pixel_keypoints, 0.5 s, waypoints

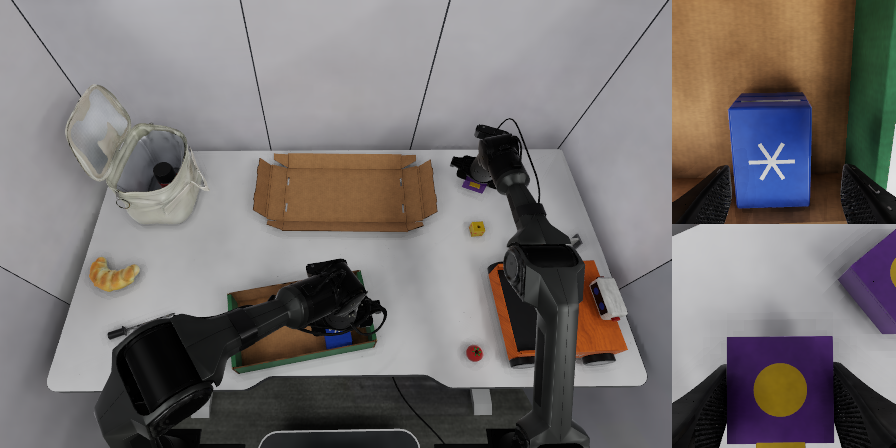R 344 -114 993, 16 12 98, 92 34 -19, 52. L 9 191 784, 2 46 89, 98 -18 7, 61. Camera 856, 0 -49 -87

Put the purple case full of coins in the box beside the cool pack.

R652404479636420478647427486 L500614477524633481479647482
